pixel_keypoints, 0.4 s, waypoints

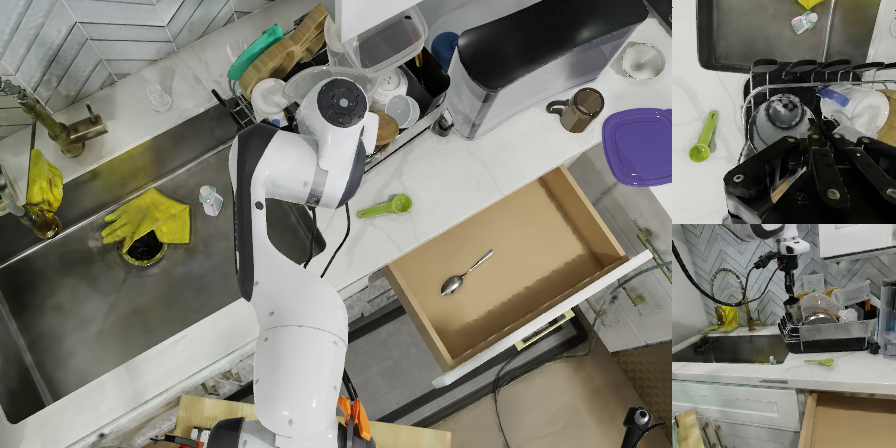R -55 -144 1296, -18 6 98, -57 -82 -5, 5. Camera 1692, 0 -25 -97

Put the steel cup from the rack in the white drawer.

R510419455506451458499437461
